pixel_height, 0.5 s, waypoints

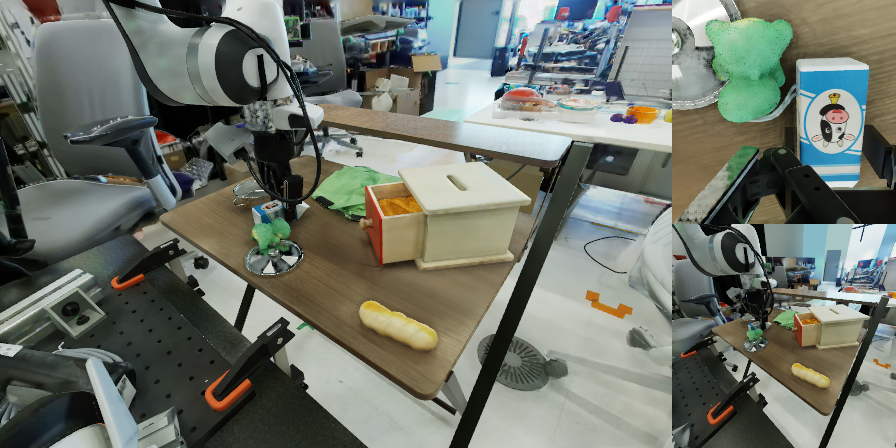R -120 319 565, -1 100 1, -55 -1 83, 55. Camera 338, -3 53 85, 100 5 0

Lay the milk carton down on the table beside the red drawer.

R284211019499500499446
